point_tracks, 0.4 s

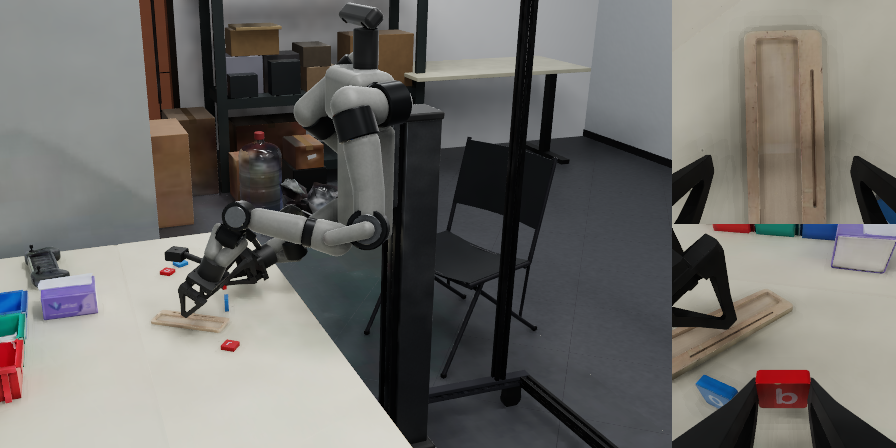R -272 135 1887, -81 46 -37, -53 -29 79, 30. L -324 184 1766, -43 79 43, 29 -32 90, 87. Base. Camera 830, 0 -94 -34
0: (266.5, 255.6, 1.931)
1: (229.8, 282.4, 1.867)
2: (221.2, 275.2, 1.907)
10: (214.0, 264.0, 1.714)
11: (205.3, 294.7, 1.814)
12: (183.9, 314.2, 1.717)
base: (0.000, 0.000, 0.000)

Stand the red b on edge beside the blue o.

0: (266.4, 258.0, 1.934)
1: (227.0, 282.5, 1.882)
2: (223.7, 279.7, 1.898)
10: (213.9, 263.9, 1.714)
11: (205.3, 294.5, 1.814)
12: (183.7, 314.2, 1.717)
